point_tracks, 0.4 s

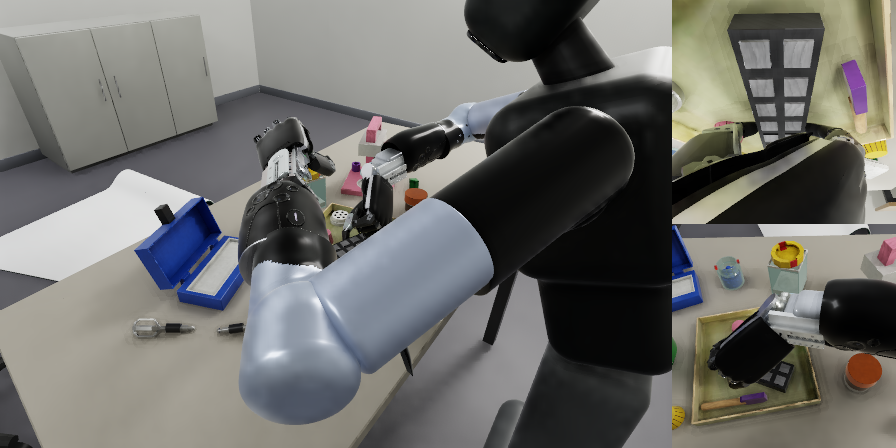R 37 41 786, -41 87 25, 55 46 -69, 45, tips 1 14 145, -9 76 134, -10 40 76, -28 43 76, -45 48 72. L -34 -126 639, 32 -20 92, -62 -79 4, 44, tips -21 9 142, -11 68 129, 0 49 79, 16 48 69, 34 54 70. Camera 496, 0 -83 -56
0: (382.2, 190.1, 0.756)
1: (345.6, 237.1, 0.809)
2: (365.2, 253.7, 0.764)
3: (0.001, 0.014, 0.145)
4: (-0.009, 0.076, 0.134)
5: (-0.010, 0.040, 0.076)
6: (-0.028, 0.043, 0.076)
7: (-0.045, 0.048, 0.072)
10: (280.1, 146.8, 0.528)
11: (301.9, 129.2, 0.641)
12: (326.7, 160.7, 0.638)
13: (-0.021, 0.009, 0.142)
14: (-0.011, 0.068, 0.129)
15: (0.000, 0.049, 0.079)
16: (0.016, 0.048, 0.069)
17: (0.034, 0.054, 0.070)

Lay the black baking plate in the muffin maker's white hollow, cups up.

0: (378.7, 173.2, 0.745)
1: (351.0, 229.5, 0.778)
2: (356.8, 233.7, 0.762)
10: (280.1, 146.9, 0.528)
11: (300.9, 128.0, 0.641)
12: (327.8, 162.1, 0.638)
14: (-0.011, 0.067, 0.129)
